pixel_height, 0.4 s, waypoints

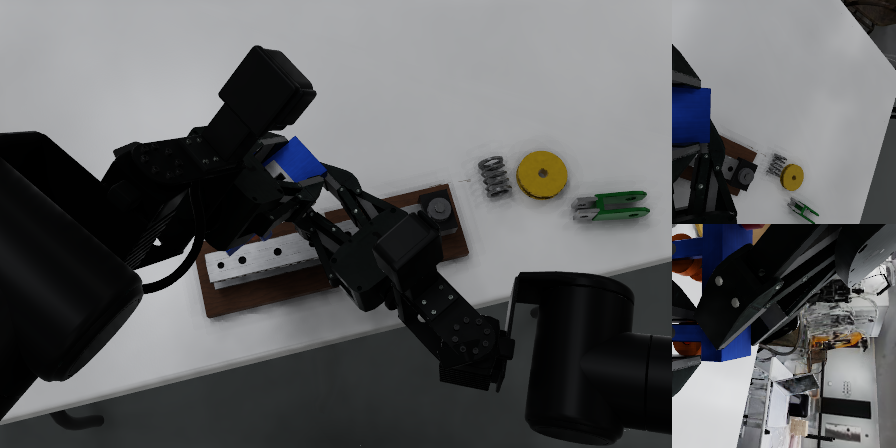R -23 670 227, -64 20 74, 76 -2 65, 28. L -42 624 229, 48 77 42, 66 0 -75, 44. Camera 825, 0 96 28, 100 0 0

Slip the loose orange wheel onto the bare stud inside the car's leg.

R308189156500499500472 L289170201500500500456
